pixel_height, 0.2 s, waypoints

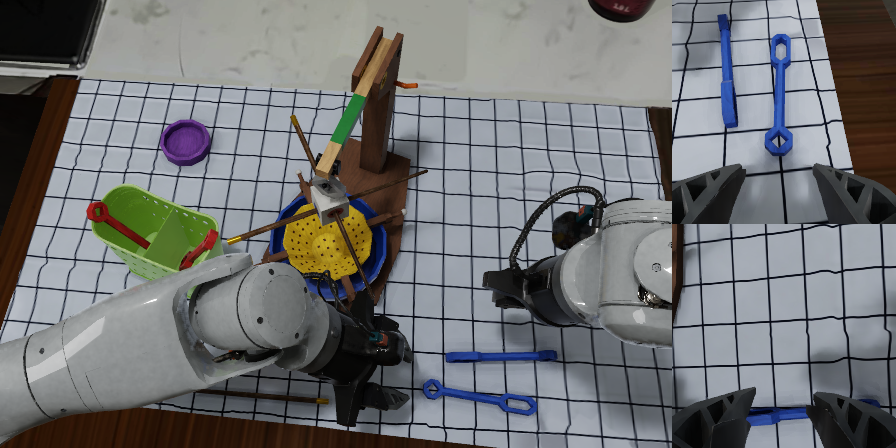R 215 690 216, -12 97 22, 98 16 -16, 36. L 81 747 143, 65 76 -11, -17 0 -99, 40. Camera 806, 0 91 42, 100 0 0

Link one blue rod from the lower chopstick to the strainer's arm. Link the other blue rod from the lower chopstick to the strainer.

R519315103493505498499 L406378053500501501501
